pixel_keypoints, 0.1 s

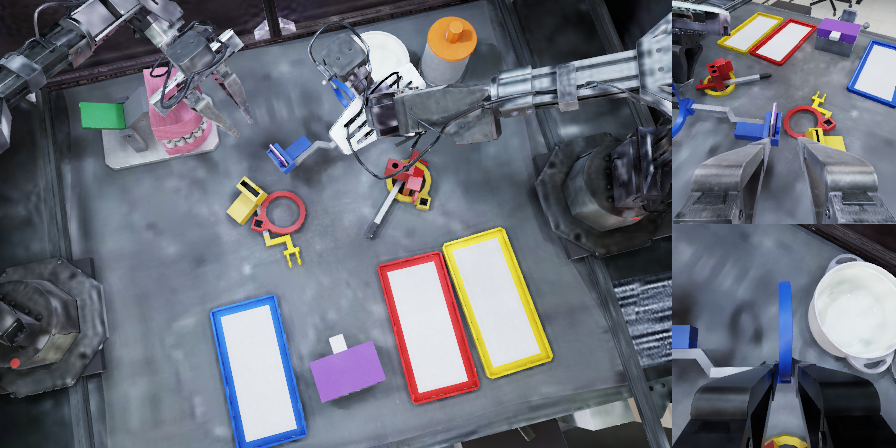R 37 -179 846, -25 -23 94, 76 -65 4, 7. L -143 -149 801, 60 69 41, -70 70 -15, 21. Camera 887, -1 -24 -97

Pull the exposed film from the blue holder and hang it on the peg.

R549334500519337500528324500 L362256502406371500429341497
